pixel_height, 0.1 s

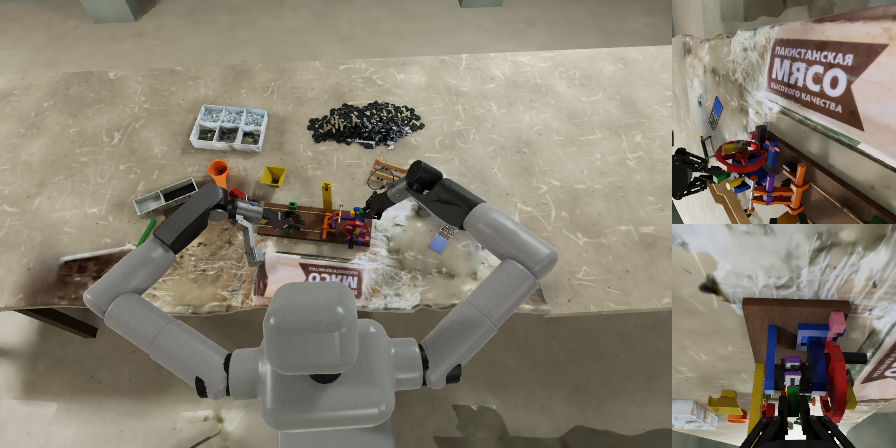R 77 1031 604, -57 82 8, -12 1 -99, 10. L -122 1018 553, 75 65 13, -65 76 -7, 19. Camera 1145, -1 88 48, 100 1 0

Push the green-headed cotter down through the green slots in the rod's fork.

R365213110500500499490 L299225128500500500499
